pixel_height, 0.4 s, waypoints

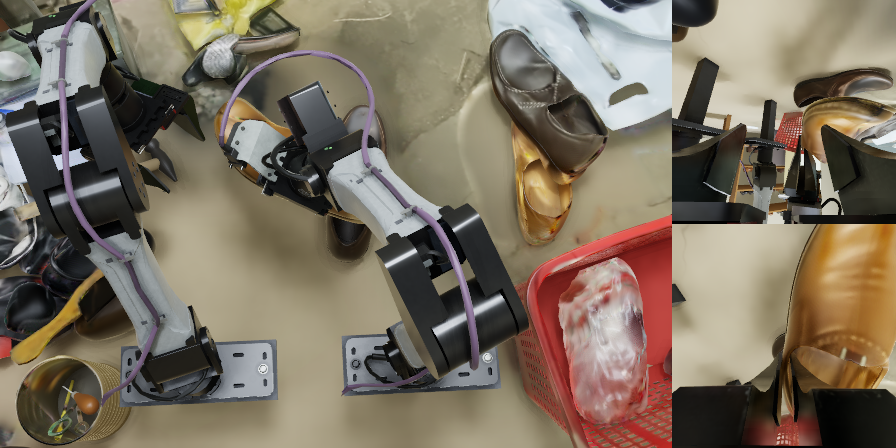R -48 1037 315, -45 89 14, 32 1 95, 8. L -224 1023 365, 27 94 -22, 50 6 87, 86. Camera 1245, 0 97 26, 100 0 0

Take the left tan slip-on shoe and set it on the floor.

R302197208500500500492 L206128238494495490501
